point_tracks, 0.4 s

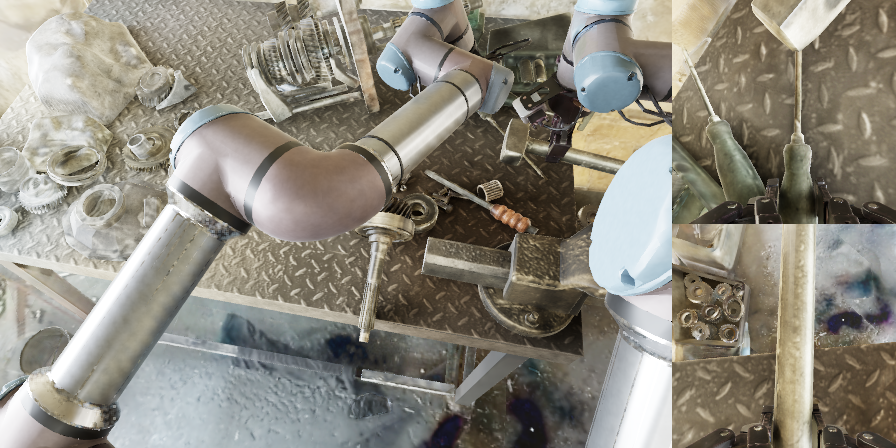R 417 -141 909, 11 57 81, -32 80 -51, 31. L 307 -266 1034, 47 42 78, -79 60 16, 31. Camera 781, -7 -52 -85
0: (571.0, 102.2, 0.811)
1: (553.8, 141.4, 0.922)
2: (551.7, 160.5, 0.896)
10: (461.9, 65.3, 0.940)
11: (466.5, 109.9, 1.038)
12: (486.1, 94.9, 1.030)

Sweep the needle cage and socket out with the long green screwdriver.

0: (571.0, 102.0, 0.811)
1: (553.2, 146.8, 0.914)
2: (552.3, 154.4, 0.904)
10: (454.9, 67.9, 0.922)
11: (464.3, 106.8, 1.021)
12: (471.5, 100.5, 1.019)
